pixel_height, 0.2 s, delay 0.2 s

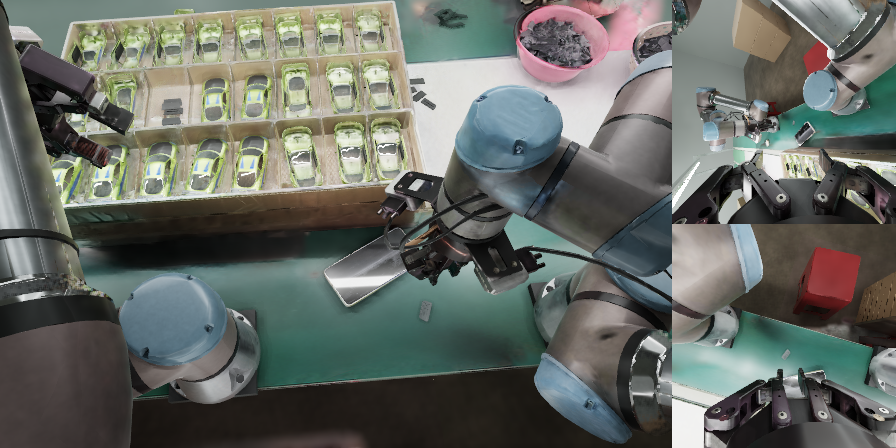R 137 613 253, -1 100 0, -94 0 -35, 27. L -240 410 318, 77 62 -16, -60 79 12, 87. Camera 788, -1 88 47, 100 1 0

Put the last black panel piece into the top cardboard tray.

R427290080500549500501 L120144378500500500501
